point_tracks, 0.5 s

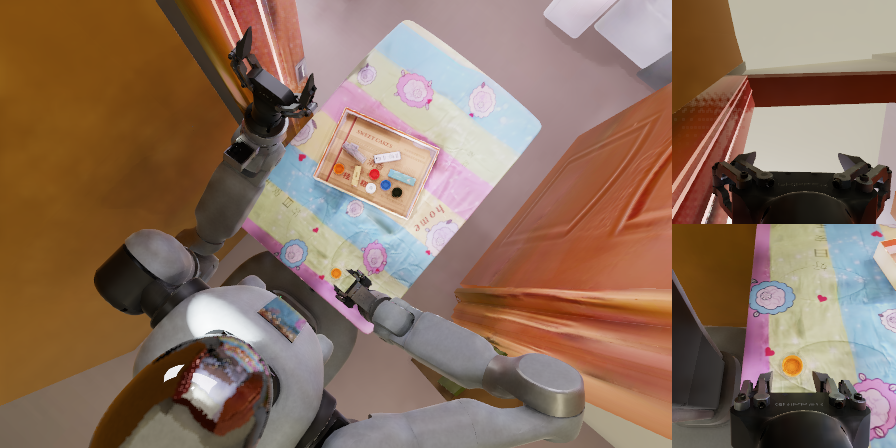R 15 153 1279, -38 -23 89, 65 -76 8, 51. L -75 -232 609, 25 -28 -93, 80 60 4, 102. Camera 1329, 1 -10 -99
0: (359.8, 294.2, 1.172)
1: (333.2, 288.0, 1.276)
2: (349.5, 268.8, 1.282)
10: (269.4, 98.8, 0.720)
11: (316.5, 78.8, 0.611)
12: (243.2, 23.2, 0.606)

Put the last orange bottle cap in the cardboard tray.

0: (354.7, 289.7, 1.199)
1: (333.9, 278.3, 1.305)
2: (340.4, 270.7, 1.307)
10: (269.3, 98.8, 0.720)
11: (316.5, 78.9, 0.611)
12: (243.2, 23.2, 0.606)
